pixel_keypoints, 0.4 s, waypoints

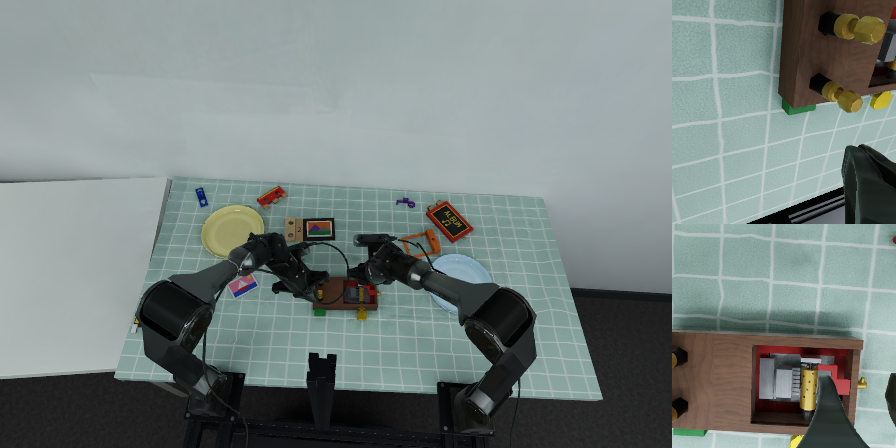R 94 138 1020, -5 28 96, 100 -1 5, 33. L -56 180 972, 40 60 69, 91 -25 -32, 0. Camera 1025, 3 -53 -85

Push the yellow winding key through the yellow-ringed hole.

R557541526540559521556557522 L446566521474593527467598525
